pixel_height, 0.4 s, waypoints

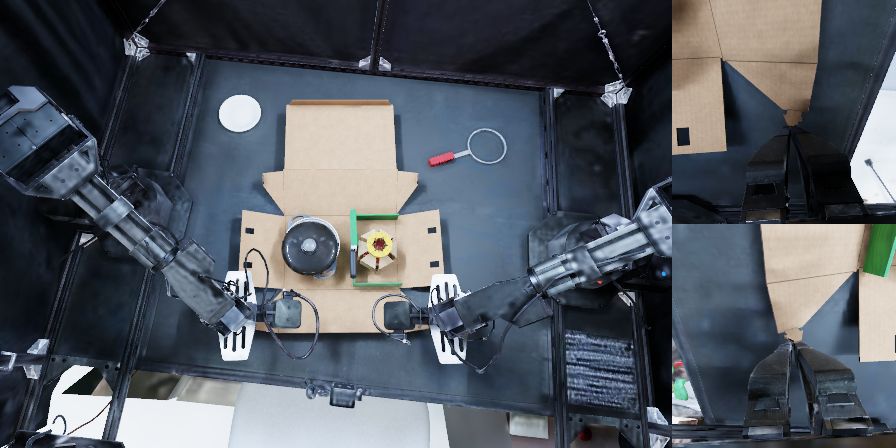R 205 842 56, 0 100 1, -1 -1 100, 0. L -167 841 58, 0 100 -2, 1 -2 -100, 0. Camera 897, 1 96 29, 100 -1 0

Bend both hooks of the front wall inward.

R431321060498500501500 L253318057502499499500
